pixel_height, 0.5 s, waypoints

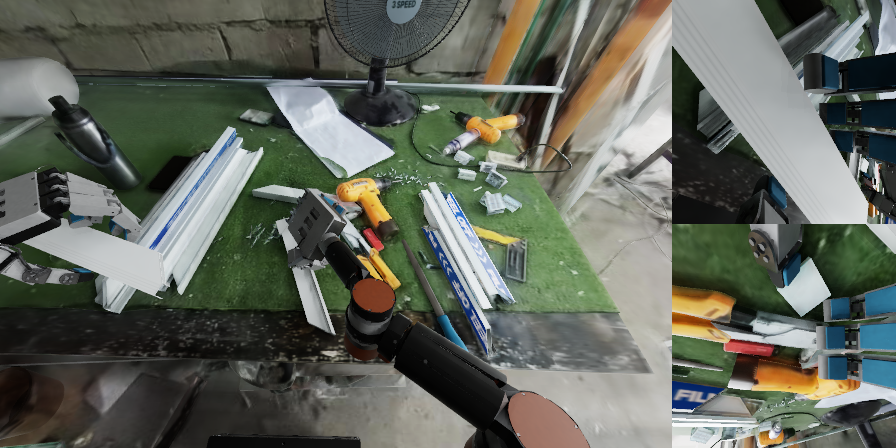R -24 562 358, 59 78 23, 13 19 -97, 33, tips -99 -62 138, -104 -118 139, -68 -119 127, -44 -138 125. L -447 413 242, 7 99 8, 40 -10 91, 37, tips -103 50 143, -111 134 142, -73 132 134, -27 109 93. Camera 582, -2 81 59, 100 2 0

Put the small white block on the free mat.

R328234053500500500498t500500500i500500500 L101252169500500500494t499501500i500500500m500501500r500500501
